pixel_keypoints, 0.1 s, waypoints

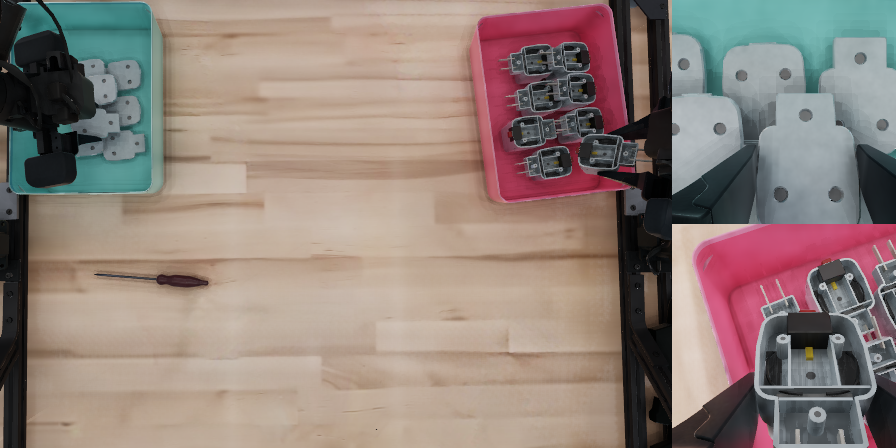R 333 -82 587, -54 -8 84, 21 -98 4, 42. L -333 -138 662, 30 0 96, 11 99 -3, 41. Camera 700, 2 -4 -100

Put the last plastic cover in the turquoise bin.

R860391611756427595765367594 L173318501258379501254319501
